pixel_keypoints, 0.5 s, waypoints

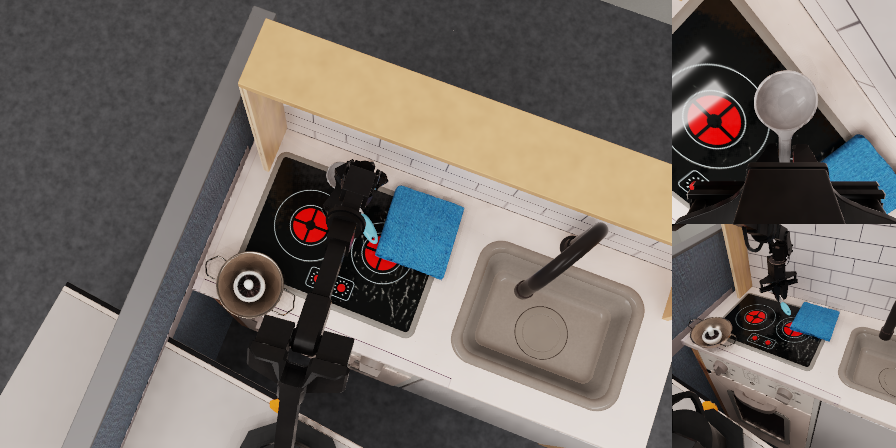R 26 -32 1250, 1 19 98, 87 -48 9, 10. Camera 1270, 0 -21 -98

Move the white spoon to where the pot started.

R487415520483454518492440518
